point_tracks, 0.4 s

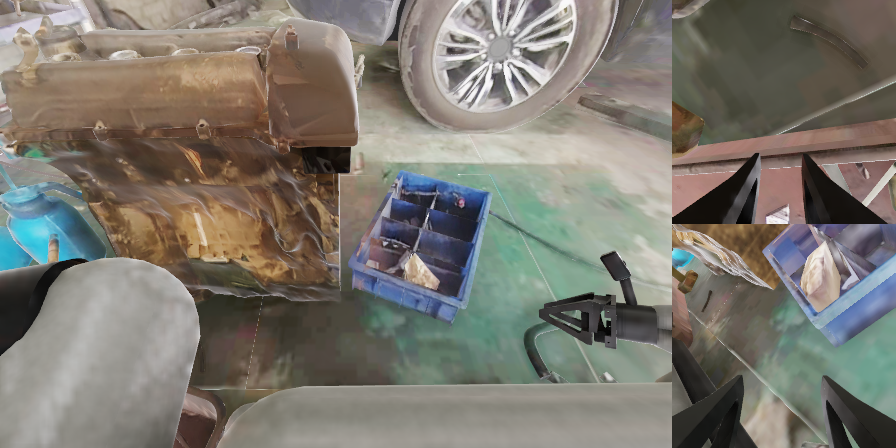R 375 154 583, -76 1 65, 65 -1 76, 49. L -368 215 618, -16 55 82, 81 54 -21, 26. Base. Camera 745, -2 -71 -71
0: (642.2, 323.9, 0.506)
1: (546.2, 315.7, 0.557)
2: (552.3, 307.6, 0.610)
10: (113.0, 318.9, 0.520)
11: (146.9, 347.2, 0.613)
12: (130.0, 331.9, 0.623)
base: (0.000, 0.000, 0.000)

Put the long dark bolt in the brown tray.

0: (642.3, 323.7, 0.506)
1: (546.2, 315.6, 0.557)
2: (552.5, 307.4, 0.610)
10: (113.0, 318.9, 0.520)
11: (147.0, 347.3, 0.613)
12: (129.7, 331.8, 0.623)
base: (0.012, 0.001, -0.040)
